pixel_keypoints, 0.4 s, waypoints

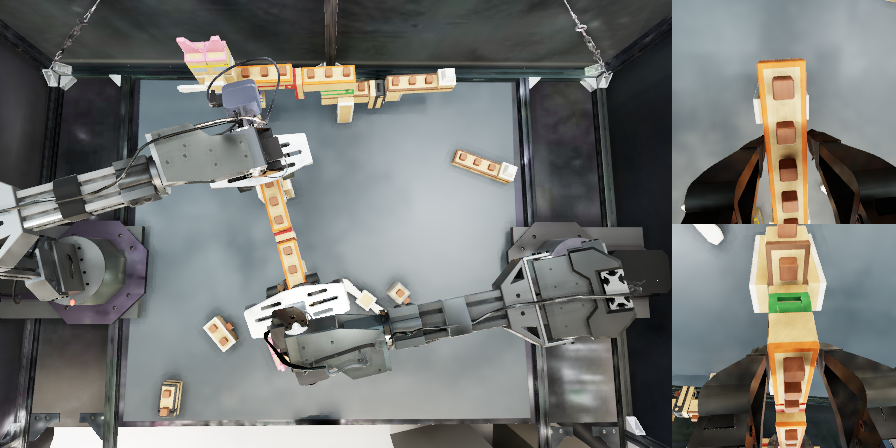R -66 97 683, -10 -20 98, -96 27 -4, 31. L -115 -81 678, -8 -4 100, 96 -27 6, 31. Camera 850, 2 -11 -99

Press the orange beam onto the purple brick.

R461616505466572502454576504 L425424499440433498428437501
